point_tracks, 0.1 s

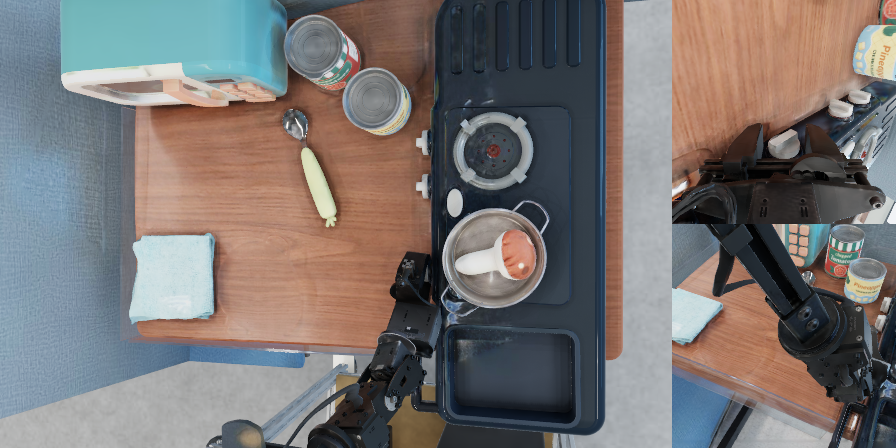R 91 54 722, 33 -70 63, -18 -71 -68, 35. Camera 746, -28 2 -96
0: (388.2, 364.3, 0.646)
1: (421.6, 289.4, 0.741)
2: (416.6, 256.2, 0.703)

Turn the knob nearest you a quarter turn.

0: (389.1, 367.0, 0.643)
1: (423.0, 291.1, 0.737)
2: (417.2, 258.0, 0.700)
